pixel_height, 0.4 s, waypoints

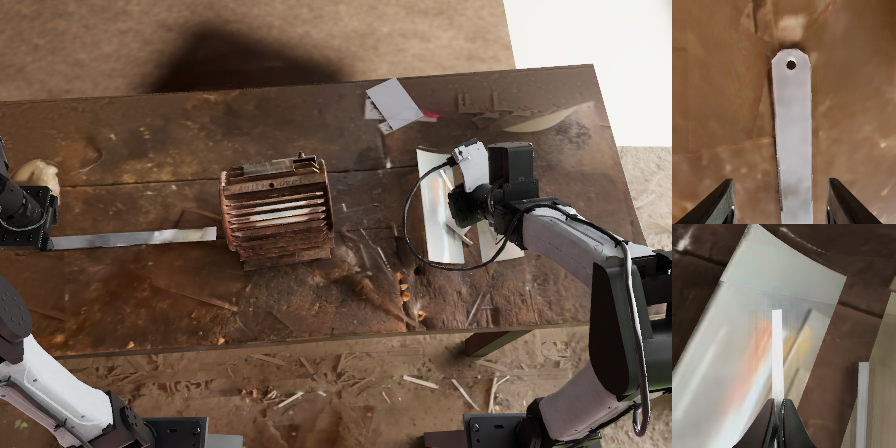R 231 827 415, -24 80 56, 91 -2 42, 4. L -486 807 321, -7 100 2, -3 -2 100, 45. Camera 872, 1 92 39, 100 -1 0

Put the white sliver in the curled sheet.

R458200028496498501496 L047235065500500500501
